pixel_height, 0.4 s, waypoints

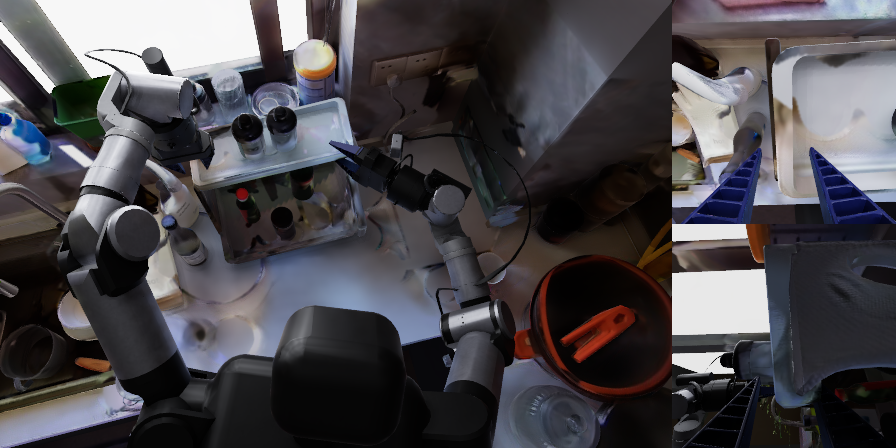R 9 918 554, -82 -1 57, -1 100 0, 49. L -301 913 500, -2 99 10, 97 -1 24, 49. Camera 1215, 1 93 37, 100 -2 0

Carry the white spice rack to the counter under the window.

R334152290499499499502 L195168301499500500501
